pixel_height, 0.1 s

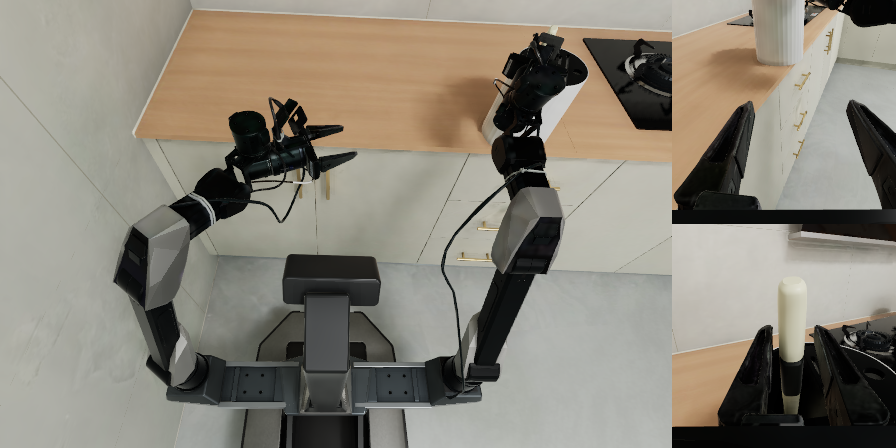R 426 389 676, 48 -29 83, 86 -1 -50, 33. L 27 489 500, 94 0 33, 33 0 -94, 69. Camera 836, 2 84 54, 100 -3 0

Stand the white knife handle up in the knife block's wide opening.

R545052452500500500501 L344142348500500500501
